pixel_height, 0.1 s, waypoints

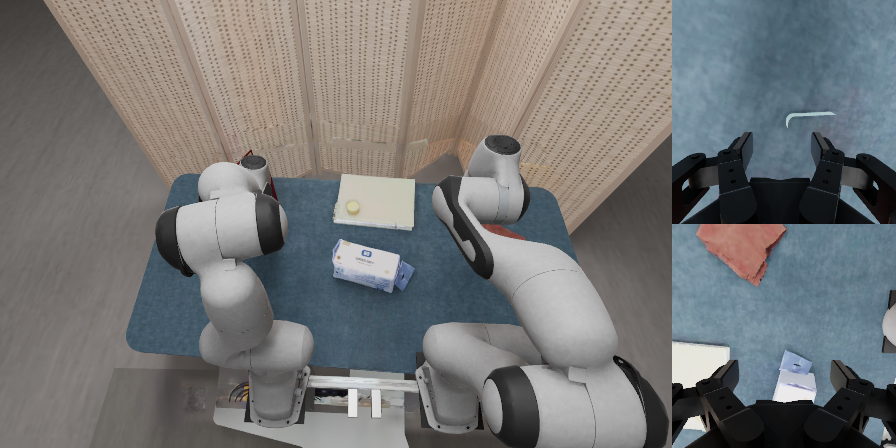R 319 887 522, 0 100 1, -5 1 -100, 85. L -287 1106 657, -13 99 -5, -95 -14 -28, 54. Camera 1193, -2 86 52, 100 2 0

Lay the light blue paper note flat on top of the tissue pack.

L259228072499511502501
